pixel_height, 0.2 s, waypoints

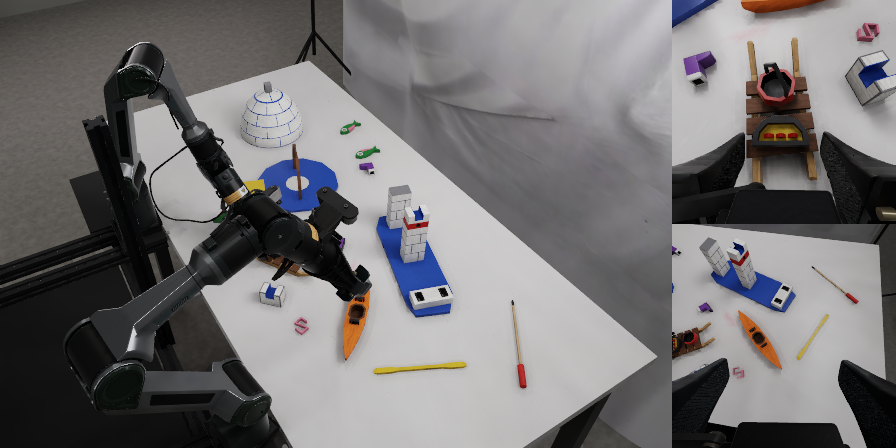R 8 713 654, 45 81 38, 64 1 -77, 100. L -147 973 960, 53 76 -37, -56 -1 -83, 69. Camera 1009, 0 69 73, 100 0 0

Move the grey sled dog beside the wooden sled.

R343268296500500500500 L274245035500499500501
